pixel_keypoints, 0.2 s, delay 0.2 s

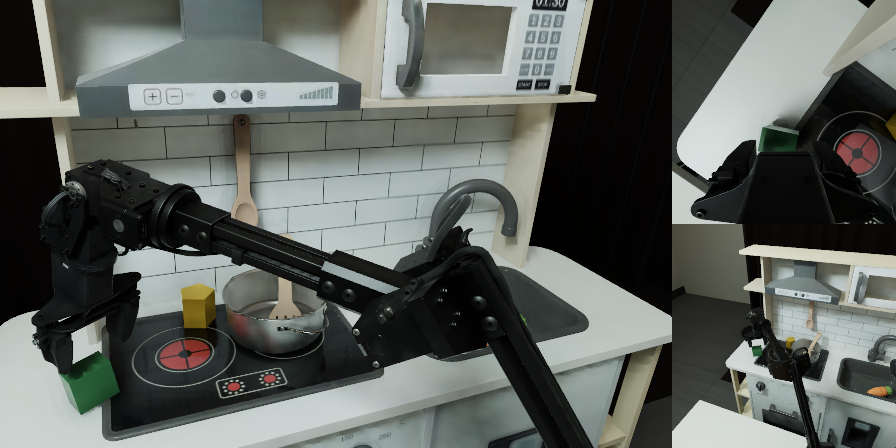R -223 107 480, -24 84 48, 53 -30 79, 49. Camera 353, 4 -92 -38

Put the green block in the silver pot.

R258544522218733517289673522
